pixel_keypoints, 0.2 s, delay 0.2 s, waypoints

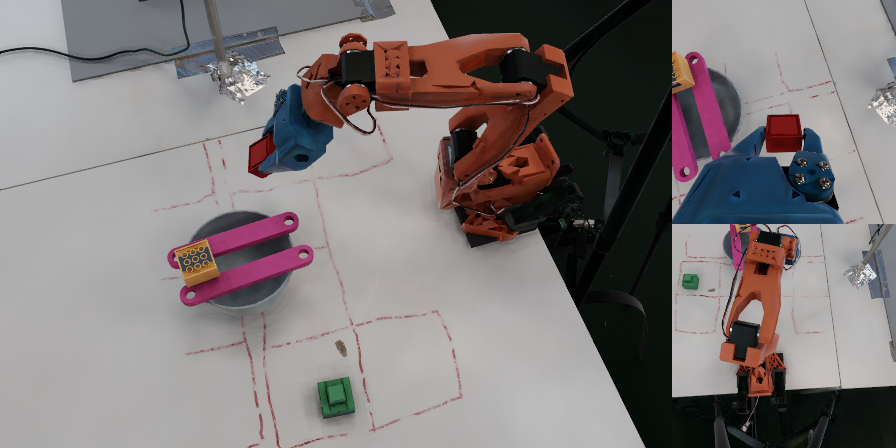R -69 -73 658, -56 36 75, 0 -90 43, 30. Camera 659, 0 -46 -89

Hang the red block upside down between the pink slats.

R529337492435438464433411445
